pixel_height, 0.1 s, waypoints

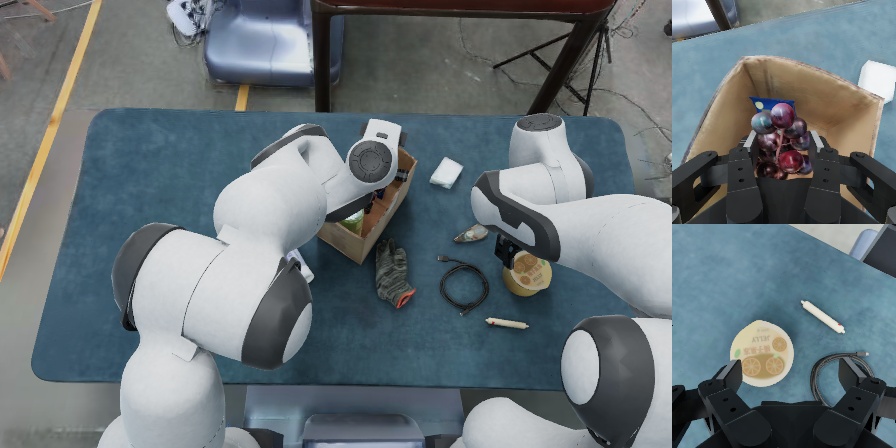R 408 970 371, 21 91 -35, -86 0 -51, 85. L 108 981 575, 13 88 46, 96 0 -27, 42. Camera 1126, 1 91 41, 100 -2 0

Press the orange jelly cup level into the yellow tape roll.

R527254156499500500500 L378169149501499499461
